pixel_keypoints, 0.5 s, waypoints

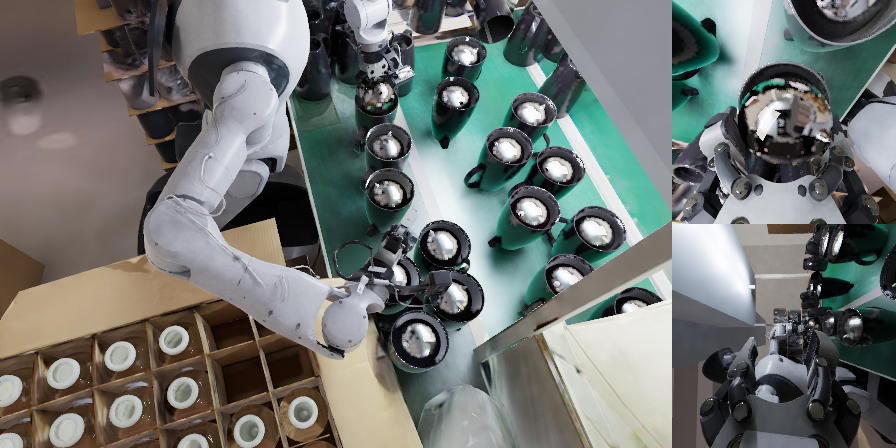R 143 -5 834, 54 -75 38, 0 45 89, 68. L 117 -372 1243, 16 65 74, -83 50 -26, 104. Camera 1147, 0 -45 -89

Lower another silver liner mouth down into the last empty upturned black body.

R543569500577479497570512503 L536252504529319509551301500
